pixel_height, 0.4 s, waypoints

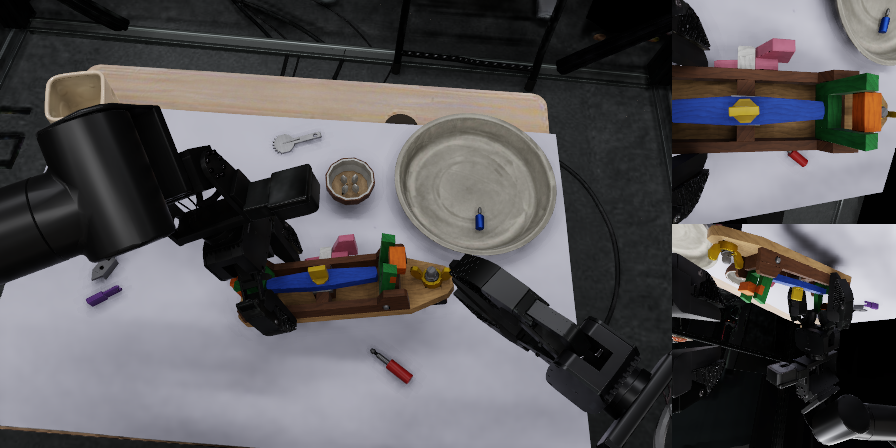R 127 515 172, -70 24 67, -26 -96 7, 26. L -49 688 205, 46 86 -23, -3 -24 -97, 76. Camera 759, 0 91 41, 100 0 0

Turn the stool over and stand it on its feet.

R463278245500500500499 L307297089477490491459
